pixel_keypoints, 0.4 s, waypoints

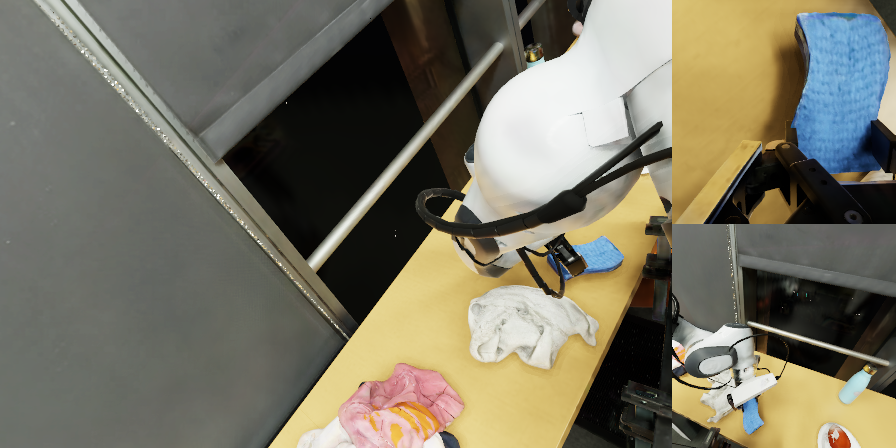R 448 71 753, 66 54 52, 13 60 -79, 55. Camera 743, -46 -67 -58

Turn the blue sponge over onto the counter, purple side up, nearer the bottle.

R703465502689532494698548535
